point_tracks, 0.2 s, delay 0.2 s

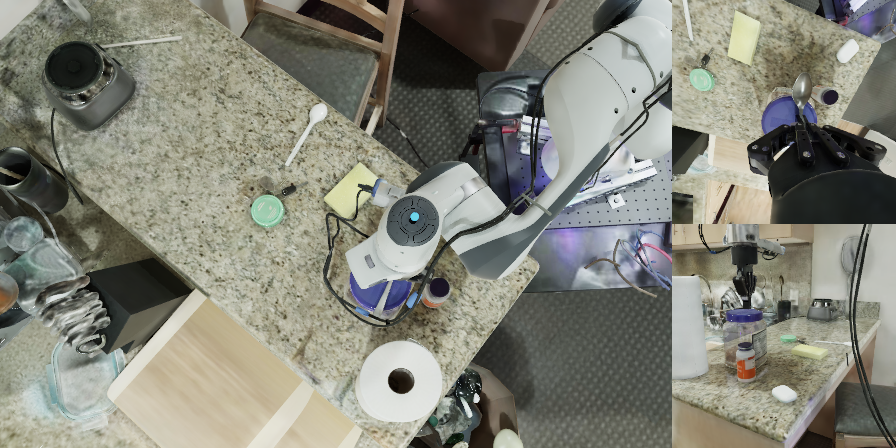R 106 87 1225, 1 26 97, 93 36 -11, 5. Camera 1401, 0 -27 -96
0: (399.8, 258.0, 1.109)
1: (388.1, 269.5, 1.226)
2: (401.0, 274.6, 1.224)

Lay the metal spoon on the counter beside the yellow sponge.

0: (368.6, 236.5, 1.091)
1: (360.8, 250.7, 1.208)
2: (370.8, 255.6, 1.205)
